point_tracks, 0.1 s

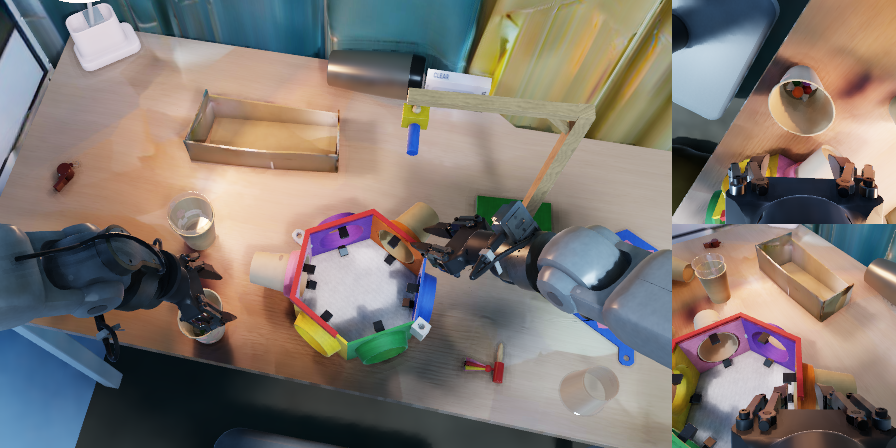R 131 22 1031, -50 -9 86, 65 -69 31, 32. L -166 111 1015, 38 24 89, -39 -84 39, 69. Camera 1089, 0 -41 -91
0: (475.8, 247.4, 0.928)
1: (411.6, 250.2, 1.023)
2: (432.6, 226.3, 1.039)
10: (177.7, 285.2, 0.908)
11: (215.6, 272.1, 1.032)
12: (234.9, 324.2, 0.998)

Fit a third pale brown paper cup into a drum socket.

0: (475.6, 247.4, 0.928)
1: (411.5, 250.1, 1.023)
2: (432.3, 226.5, 1.039)
10: (155.0, 277.1, 0.914)
11: (193.2, 262.6, 1.041)
12: (214.6, 317.7, 1.004)
